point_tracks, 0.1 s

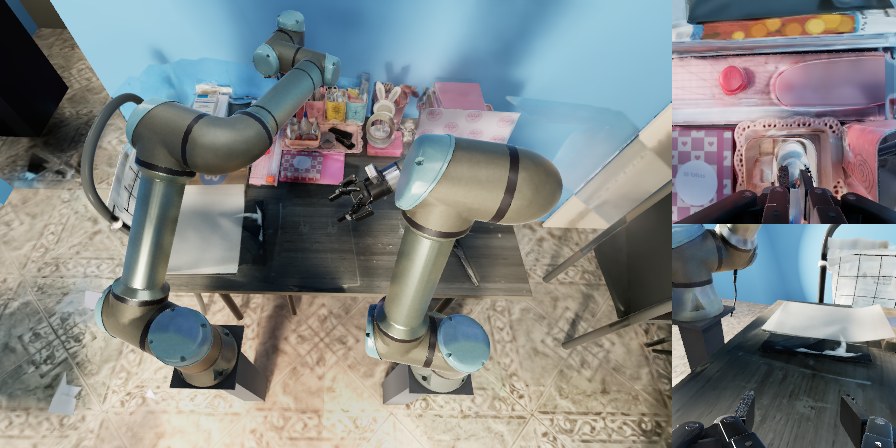R -3 -44 1069, -87 46 19, -32 -81 48, 70. L -147 -383 1238, -8 53 85, 7 -84 53, 11. Camera 996, 2 -51 -86
0: (371.1, 189.9, 1.046)
1: (340.0, 221.5, 1.047)
2: (330.3, 197.3, 1.091)
10: (292.3, 82.0, 1.137)
11: (293.6, 109.0, 1.247)
12: (292.4, 115.2, 1.230)

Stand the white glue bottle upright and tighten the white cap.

0: (371.1, 190.0, 1.046)
1: (340.0, 221.6, 1.048)
2: (330.3, 197.4, 1.091)
10: (292.5, 82.8, 1.140)
11: (293.5, 110.8, 1.247)
12: (292.7, 114.9, 1.236)
